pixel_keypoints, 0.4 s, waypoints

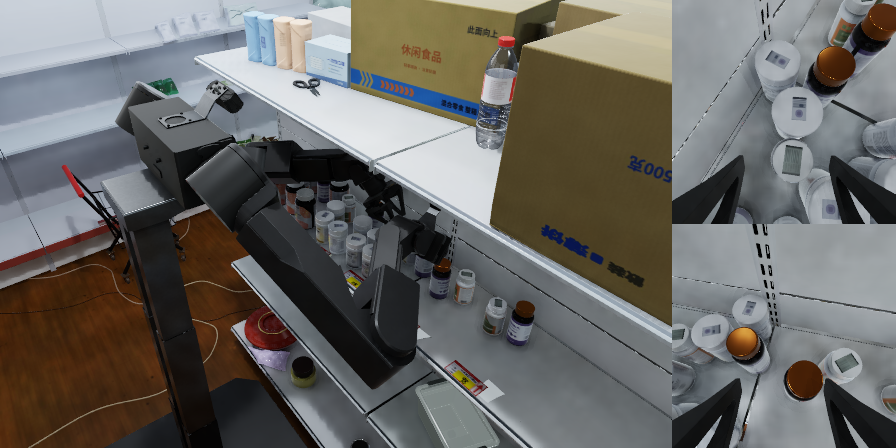R 229 53 1198, 50 21 84, 75 39 -54, 65. L 164 -16 1358, 57 80 19, -44 49 -75, 66. Camera 870, 0 -83 -56

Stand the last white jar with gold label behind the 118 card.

R591533478595534481627560474 L548451492566518494577497489
